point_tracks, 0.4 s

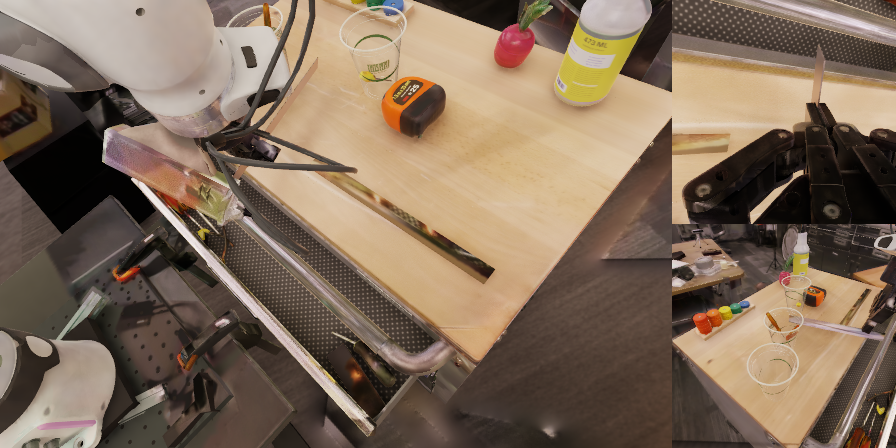R -124 -94 529, 3 17 99, -88 -45 10, 2. Camera 451, -20 -46 -86
0: (217.0, 116.9, 0.410)
1: (252.9, 159.1, 0.528)
2: (239.0, 152.1, 0.530)

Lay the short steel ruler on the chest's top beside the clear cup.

0: (256.6, 101.7, 0.440)
1: (275.5, 138.1, 0.559)
2: (263.7, 131.2, 0.559)
